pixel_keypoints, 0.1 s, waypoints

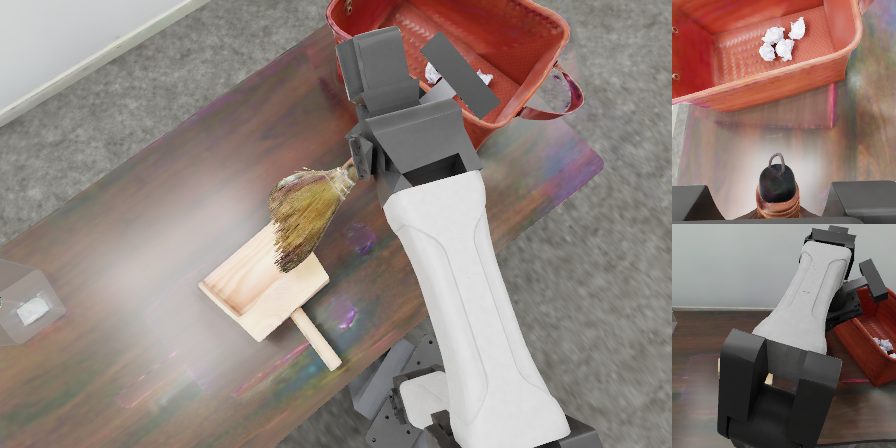R 53 -99 572, 21 -30 93, 68 73 9, 24. Camera 757, 0 -25 -97

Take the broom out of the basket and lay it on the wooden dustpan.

R516433517519395515527412515
